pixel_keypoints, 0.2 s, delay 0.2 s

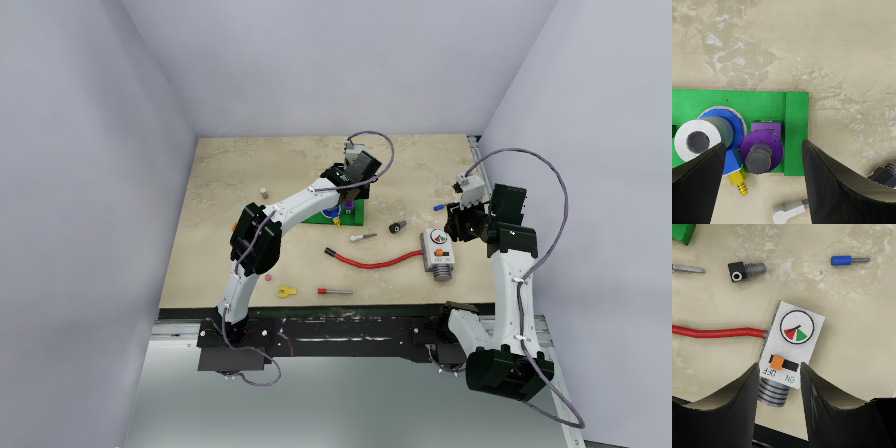R 313 3 852, -26 -26 93, 93 -31 17, 30. L 46 -113 1006, 4 -31 95, 100 6 -3, 59. Camera 966, -1 -48 -88

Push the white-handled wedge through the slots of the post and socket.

R645522500608505501622498499 L511435394529428401505421408
